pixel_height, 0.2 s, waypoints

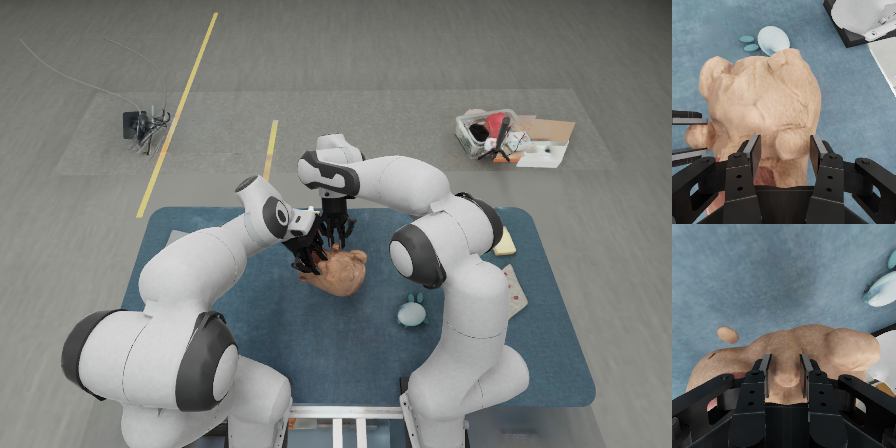R 2 965 541, 6 77 -63, 92 -29 -27, 23. L -47 927 453, 51 83 -24, -31 -8 -95, 42. Camera 1163, 0 84 54, 100 0 0

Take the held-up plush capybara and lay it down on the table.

R337243199500500500477 L320264235500500500460
